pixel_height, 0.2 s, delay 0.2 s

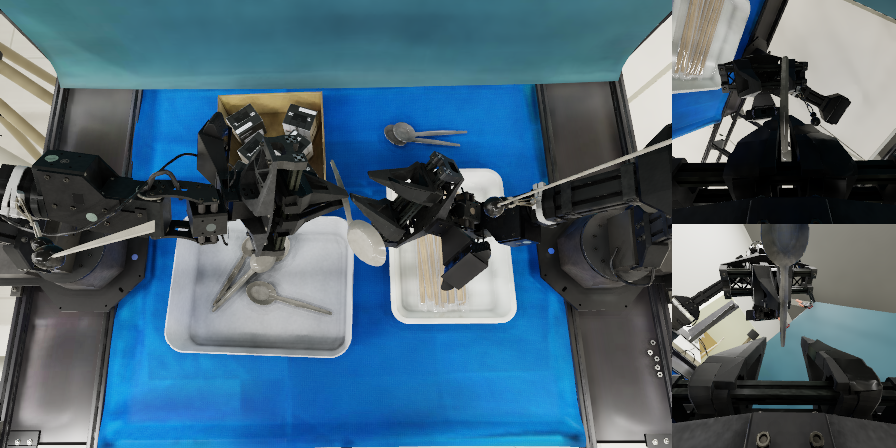R 39 541 196, -84 -54 8, 51 -73 45, 39. L -2 500 170, 90 38 20, 25 -85 47, 8. Camera 832, -1 96 26, 100 1 0

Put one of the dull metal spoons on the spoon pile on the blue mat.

R342181312500500500499 L337198332500500500492
